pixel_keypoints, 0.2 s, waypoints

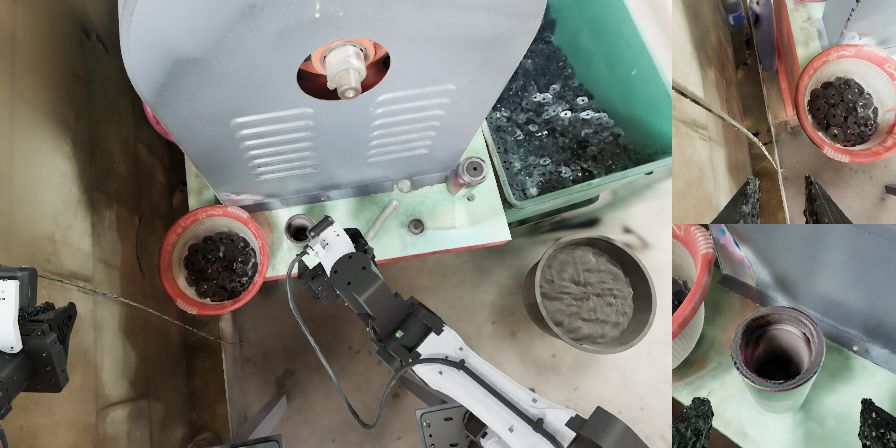R -29 37 716, -51 -46 72, 77 -61 16, 72. L -322 104 497, 1 -39 92, 100 3 0, 24. Camera 801, 0 -25 -97

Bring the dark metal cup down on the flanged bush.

R522594499460560500505507500 L136766474235641477193641478
